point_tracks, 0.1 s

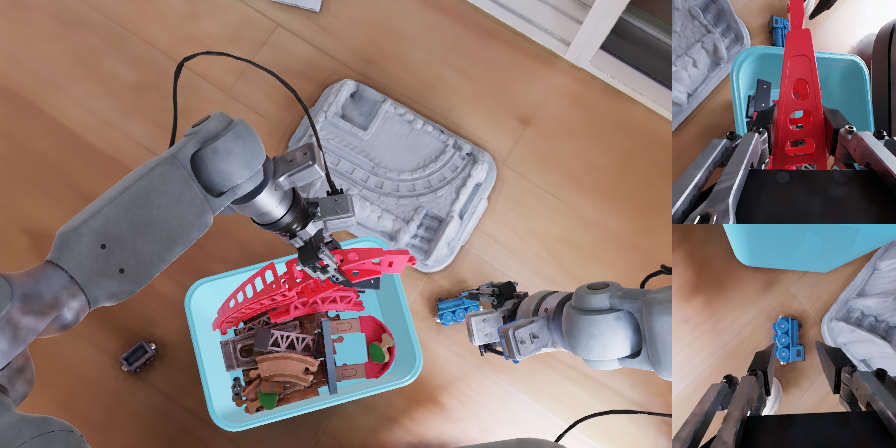R 201 129 1360, -40 2 92, -25 -97 -8, 42. L 13 67 1290, 50 50 71, 14 76 -63, 37. Camera 1445, 0 -24 -97
0: (518.2, 316.5, 1.250)
1: (476.3, 330.6, 1.362)
2: (466.6, 290.6, 1.357)
10: (300.7, 229.5, 1.205)
11: (348.2, 288.1, 1.272)
12: (342.4, 256.1, 1.308)

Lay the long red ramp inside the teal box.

0: (518.3, 316.5, 1.250)
1: (476.3, 330.8, 1.362)
2: (466.5, 290.5, 1.357)
10: (304.2, 237.9, 1.187)
11: (354.8, 283.2, 1.265)
12: (348.9, 263.1, 1.286)
